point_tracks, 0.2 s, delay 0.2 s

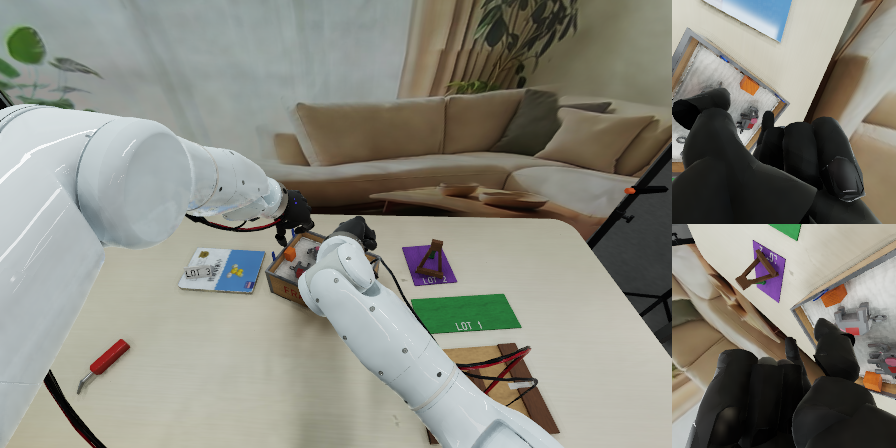R 56 70 696, 14 56 82, -25 82 -51, 35, tips -10 -130 194, -8 -173 192, -20 -127 109, -5 -129 101, 11 -125 93. L -119 27 764, -14 78 60, 43 -50 75, 44, tips -32 107 193, -32 162 189, -33 122 110, -15 126 104, -3 128 97. Camera 704, -1 -72 -70
0: (356.0, 225.4, 0.598)
1: (363.1, 244.1, 0.710)
2: (358.0, 265.2, 0.682)
3: (-0.010, -0.130, 0.194)
4: (-0.008, -0.173, 0.192)
5: (-0.020, -0.127, 0.109)
6: (-0.005, -0.129, 0.101)
7: (0.011, -0.125, 0.093)
10: (291.3, 194.4, 0.692)
11: (295.4, 228.1, 0.789)
12: (281.3, 241.6, 0.740)
13: (-0.032, 0.107, 0.193)
14: (-0.032, 0.162, 0.189)
15: (-0.033, 0.122, 0.110)
16: (-0.015, 0.126, 0.104)
17: (-0.003, 0.128, 0.097)

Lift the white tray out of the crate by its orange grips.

0: (355.3, 232.5, 0.609)
1: (363.2, 252.6, 0.719)
2: (356.7, 274.0, 0.686)
7: (0.011, -0.125, 0.092)
10: (291.3, 194.4, 0.692)
11: (295.6, 228.0, 0.789)
12: (281.2, 241.8, 0.740)
